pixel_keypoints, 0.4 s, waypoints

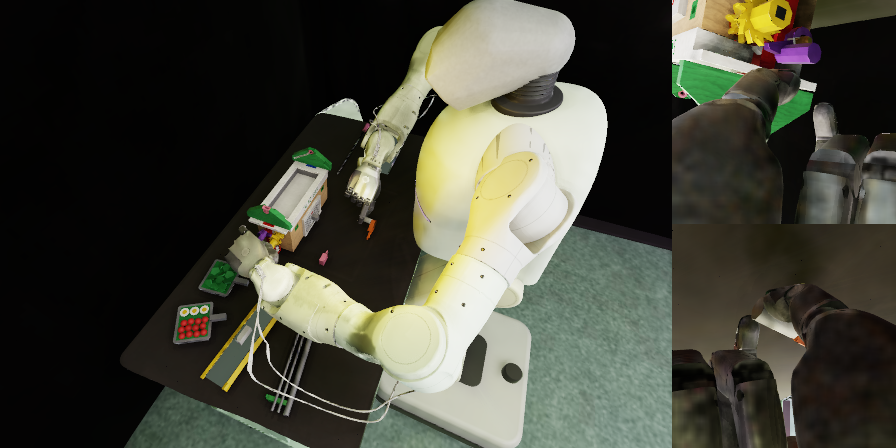R 86 -21 1094, -5 80 60, 62 -44 64, 13, tips -28 -86 195, -26 -104 195, -15 -76 100, 4 -80 92, 22 -87 79. L -206 43 905, -8 -8 99, -88 -47 -11, 22, tips -32 89 193, -31 117 192, -12 79 98, 5 80 91, 24 86 80. Camera 863, 0 -65 -76

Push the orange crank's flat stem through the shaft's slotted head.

R545450507543495525541489518l500500500 L413535500413518500429531501t500501500i500499500m500500500r500500500
